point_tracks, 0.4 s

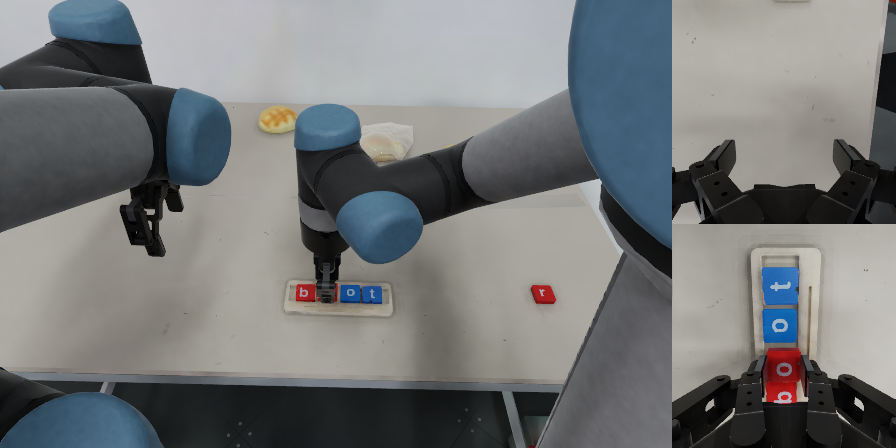R -13 97 702, -1 72 69, -3 69 -72, 29. L -244 6 637, -1 72 69, -2 69 -72, 85. Camera 593, 1 -72 -70
0: (327.6, 231.5, 0.619)
1: (328.4, 273.2, 0.720)
2: (327.2, 297.4, 0.685)
10: (142.7, 160.1, 0.554)
11: (155.4, 255.4, 0.600)
12: (177.1, 204.4, 0.675)

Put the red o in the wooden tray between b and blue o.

0: (327.8, 232.4, 0.621)
1: (328.2, 280.8, 0.711)
2: (327.7, 290.8, 0.696)
10: (142.8, 160.3, 0.554)
11: (155.4, 255.6, 0.600)
12: (177.2, 204.5, 0.675)
